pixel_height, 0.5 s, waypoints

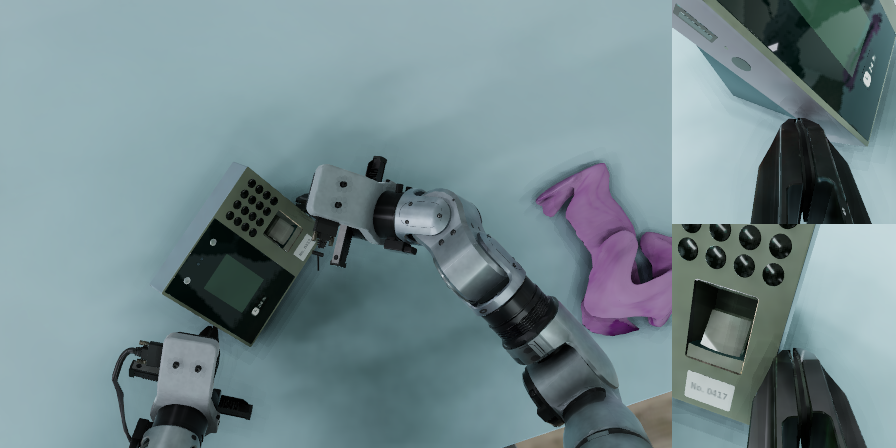R -32 804 172, -79 57 23, 25 -3 97, 0. L -132 810 31, 13 63 77, 98 4 -20, 0. Camera 847, 0 98 18, 100 0 0

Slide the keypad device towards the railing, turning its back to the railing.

R326203043496508503500 L233307042503503495500
